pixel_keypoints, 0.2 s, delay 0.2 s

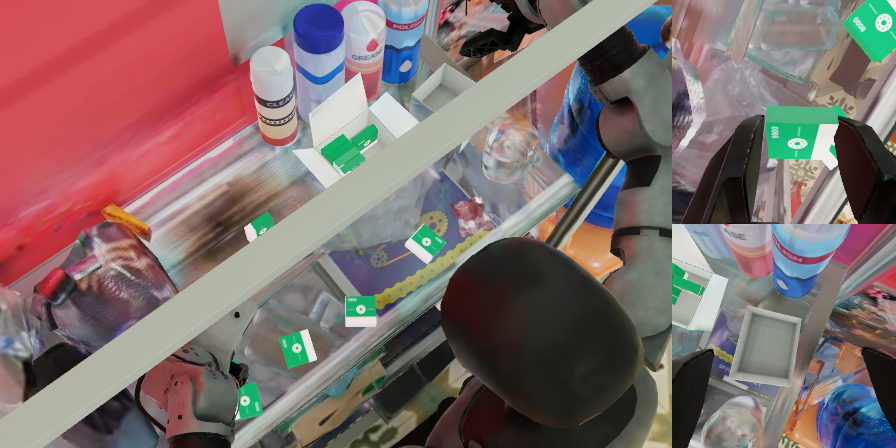R 176 -241 934, -46 9 89, 49 -81 33, 82. L -129 166 909, 14 11 98, 89 41 -17, 38. Camera 959, 0 -39 -92

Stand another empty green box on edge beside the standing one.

R715151500626250499664156501 L374715518425668517383653511
